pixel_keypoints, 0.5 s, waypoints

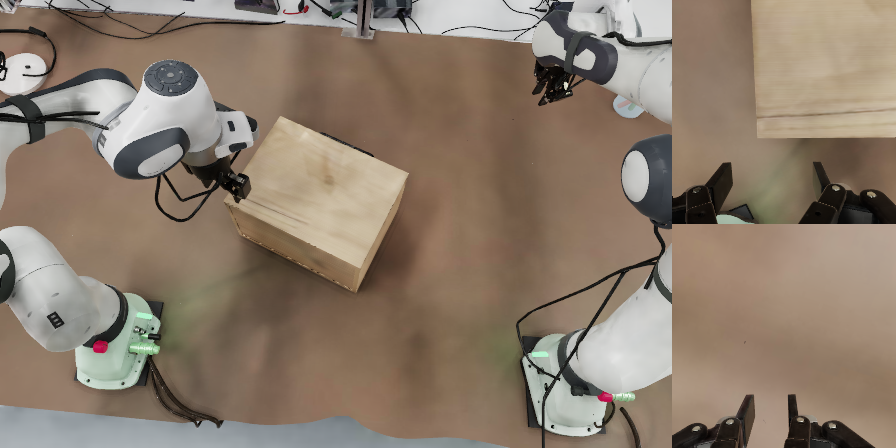R 514 -321 1187, 1 39 92, 28 89 -37, 32. L -230 -69 971, -1 38 92, 89 42 -16, 70. Camera 1164, 1 -39 -92

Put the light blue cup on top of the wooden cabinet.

R820228506789264507790293506 L375406500408465499369436500
